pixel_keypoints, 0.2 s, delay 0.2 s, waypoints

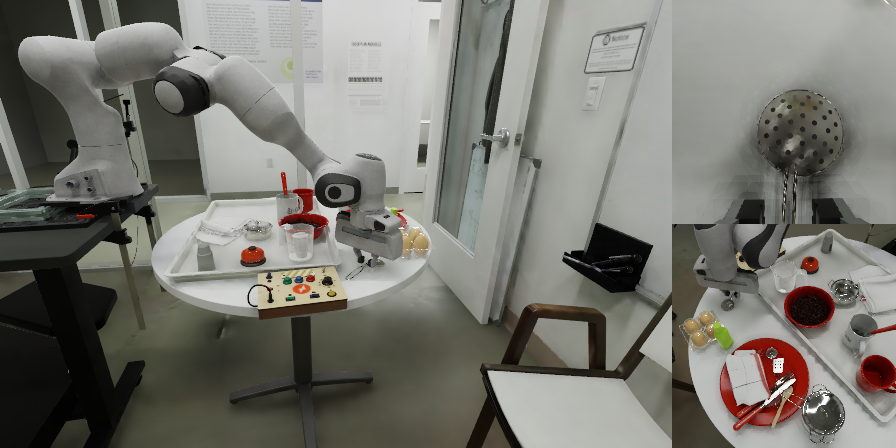R 83 101 917, 1 94 35, 76 23 -61, 23. Camera 441, 0 -94 -35

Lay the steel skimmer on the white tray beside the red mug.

R531498504528557495533561511
